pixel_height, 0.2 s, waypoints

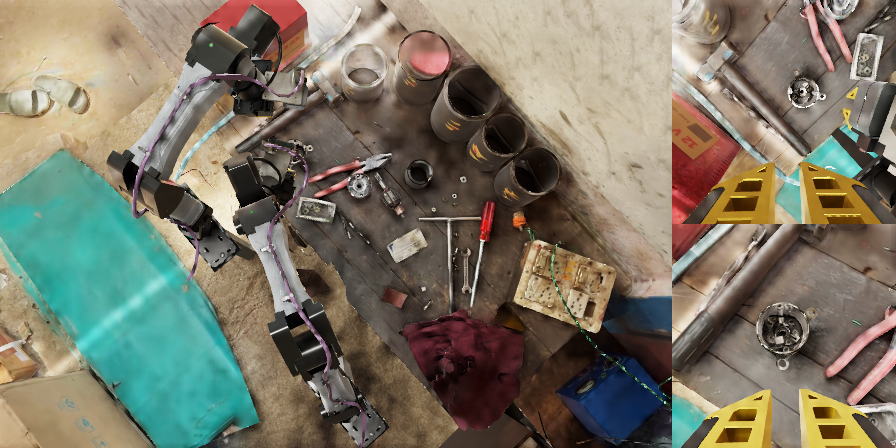R -119 1200 275, 21 79 58, 96 -3 -29, 13. L -131 1058 377, 25 97 -3, -9 -1 -100, 11. Camera 1301, 0 99 13, 100 0 0

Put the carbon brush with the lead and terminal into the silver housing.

R280172114501500500499 L270104243500500500499
